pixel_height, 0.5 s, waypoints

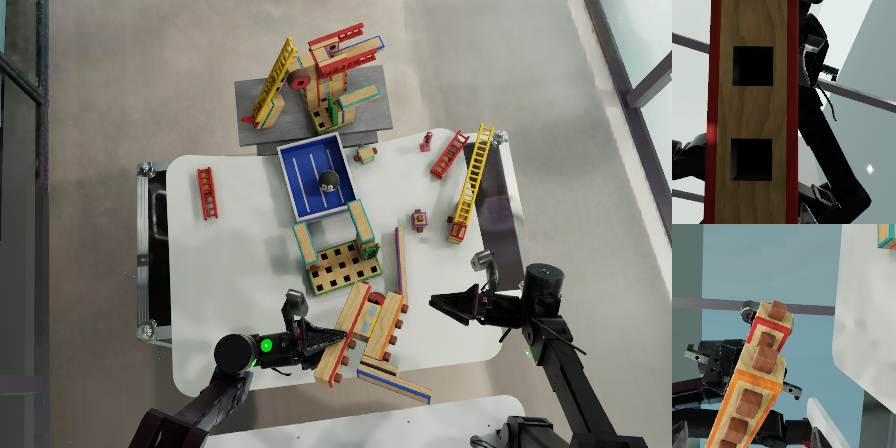R 182 968 144, -98 12 15, 12 99 -1, 53. L 12 962 76, 99 -5 15, -10 -95 31, 31. Camera 1200, 0 96 29, 100 0 0

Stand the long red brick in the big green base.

R462250243587497474501 L342302283543476515484
